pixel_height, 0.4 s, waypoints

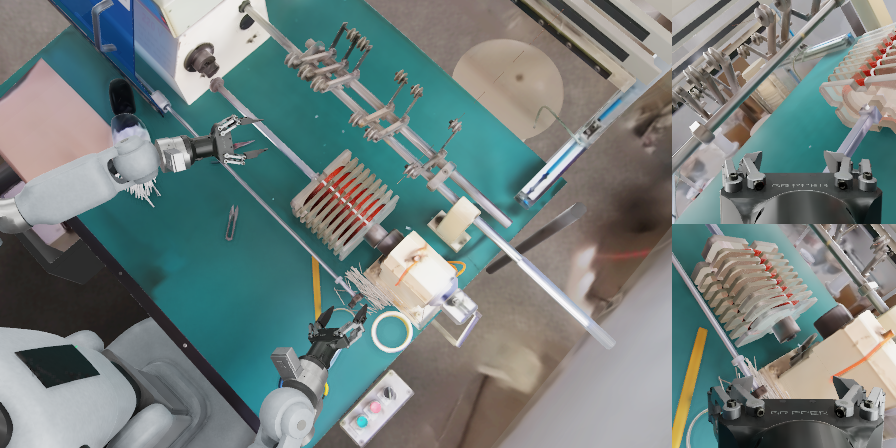R 31 1249 131, 41 55 73, 80 -60 -1, 86. L -170 1258 535, 89 32 34, 9 60 -79, 70. Camera 1407, 0 97 25, 100 0 0

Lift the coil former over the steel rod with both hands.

R355274142488483477494 L265142131522520515489
